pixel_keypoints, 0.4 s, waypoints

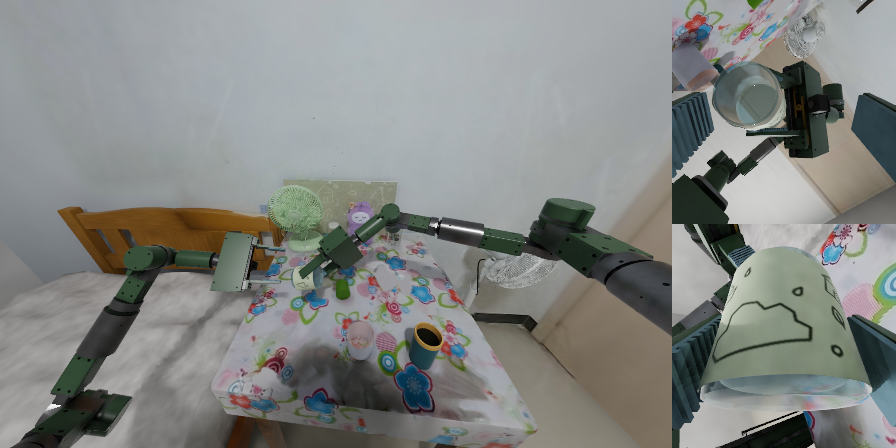R -70 143 523, -79 62 0, 35 45 82, 65. L -164 118 537, 98 12 18, 3 -92 40, 85. Base. Camera 548, 0 -88 -47

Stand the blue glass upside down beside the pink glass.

R502550441463590502481605427 L390546443442532471430591513
